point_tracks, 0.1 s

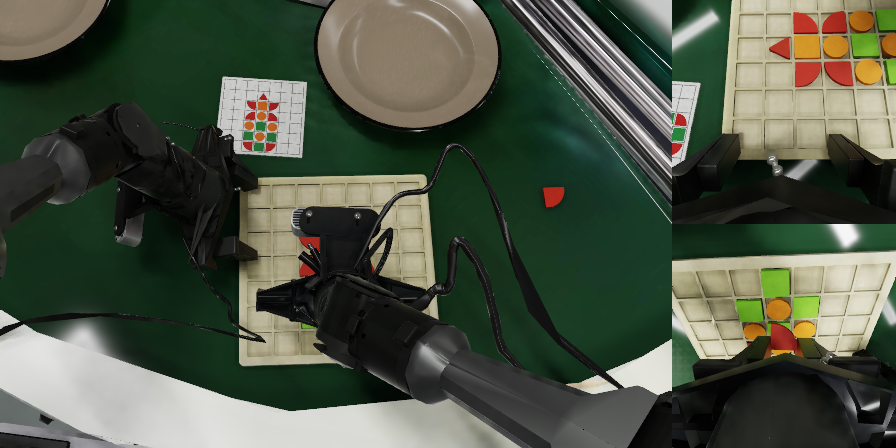R 1 73 843, -7 1 100, -100 -2 -6, 24. L -103 -7 904, 46 29 84, 3 94 -35, 75. Camera 865, 5 -36 -93
0: (345.9, 303.7, 0.723)
1: (357.7, 293.3, 0.844)
2: (316.5, 292.9, 0.841)
10: (179.8, 182.1, 0.803)
11: (245.4, 257.8, 0.887)
12: (245.8, 179.1, 0.920)

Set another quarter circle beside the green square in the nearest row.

0: (333.5, 327.6, 0.722)
1: (335.0, 309.6, 0.843)
2: (305.6, 309.7, 0.839)
10: (180.3, 189.4, 0.817)
11: (242.8, 267.1, 0.898)
12: (242.9, 190.5, 0.936)
